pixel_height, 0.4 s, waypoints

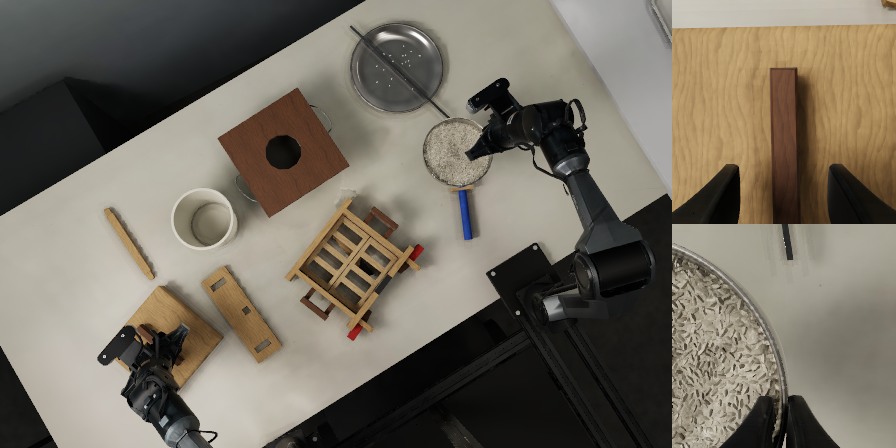R 299 1195 287, -17 98 11, 82 8 56, 6. L -340 1238 -117, -24 94 23, 66 -1 75, 39. Camera 1331, 0 100 10, 100 0 0

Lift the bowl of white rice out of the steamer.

R531108108501535501494 L156348093500500500501
